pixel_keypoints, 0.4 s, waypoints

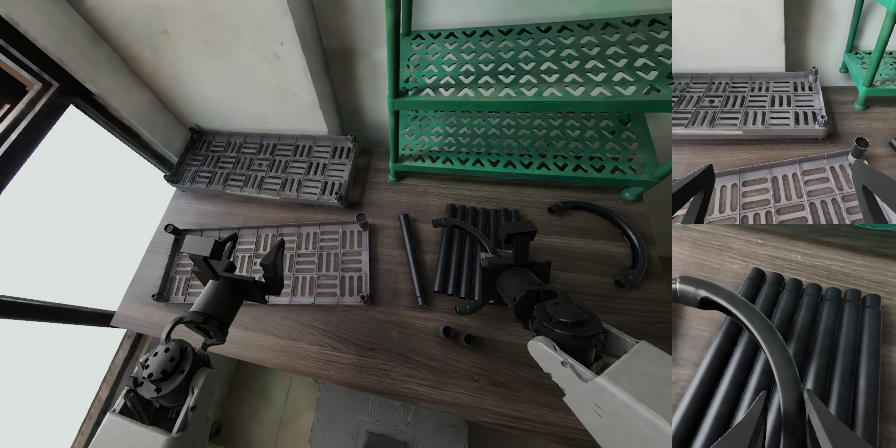R 300 63 525, 10 -36 93, 98 -12 -16, 24. L -135 31 461, 26 -70 66, 96 12 -25, 89. Camera 623, -20 -41 -89

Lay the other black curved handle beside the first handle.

R826708312750619351763619356
